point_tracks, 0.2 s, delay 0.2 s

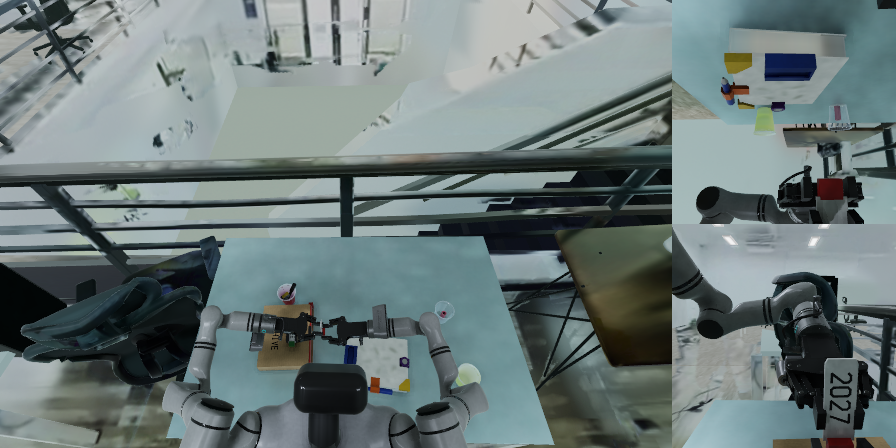R -29 347 1032, -97 13 21, 2 -79 61, 34. L -56 331 1012, 98 15 16, 2 -79 61, 26. Camera 1233, -3 -62 -78
0: (363.6, 329.5, 1.007)
1: (326.5, 340.3, 1.015)
2: (327.2, 323.6, 1.048)
10: (280.0, 325.1, 0.993)
11: (318.5, 321.7, 1.026)
12: (317.7, 336.0, 0.998)

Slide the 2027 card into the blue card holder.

0: (363.5, 329.5, 1.007)
1: (326.5, 339.0, 1.019)
2: (327.1, 325.0, 1.047)
10: (280.0, 325.0, 0.993)
11: (318.5, 322.0, 1.025)
12: (317.7, 335.6, 0.998)
